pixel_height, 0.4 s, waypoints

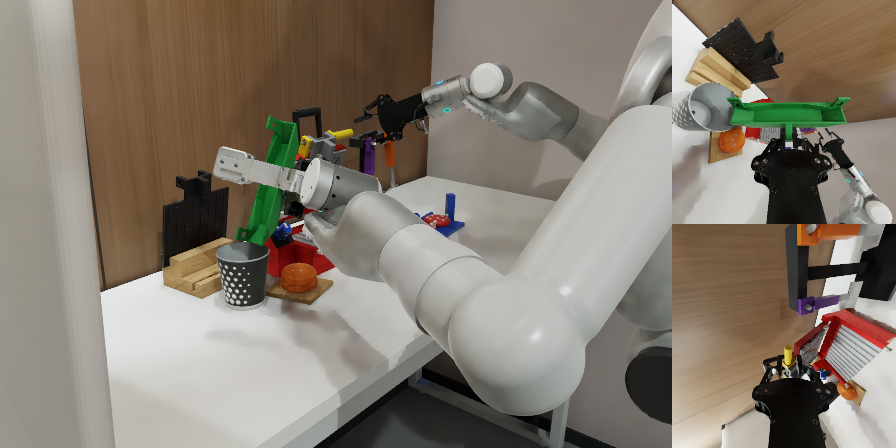R 57 226 1241, -83 39 38, 31 91 -27, 26. L -71 277 987, -30 24 92, 26 -91 33, 12. Camera 467, 0 32 95, 100 0 0

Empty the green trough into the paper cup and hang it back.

R366127241500500500501 L313186185475501523488
